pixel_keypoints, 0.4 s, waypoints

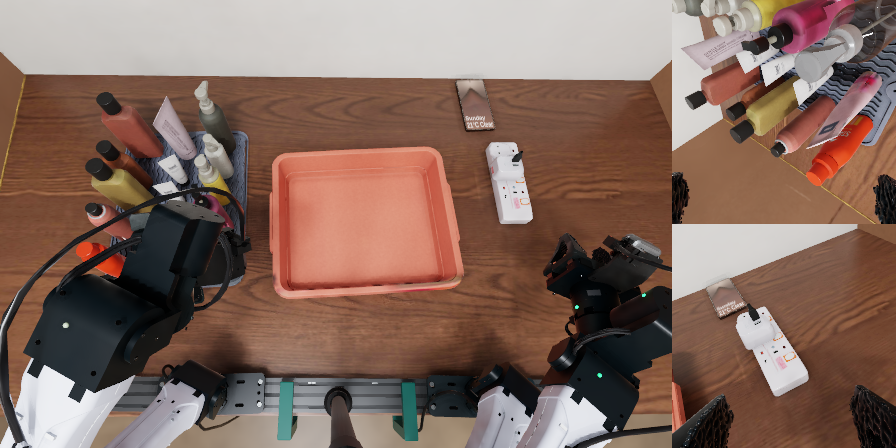R 397 38 591, 28 -68 67, 92 40 2, 58. L -235 32 524, -36 -27 90, 5 95 30, 87. Camera 802, 2 -36 -93

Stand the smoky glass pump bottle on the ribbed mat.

R759629500721520500767551500 L285548414348539451280457433
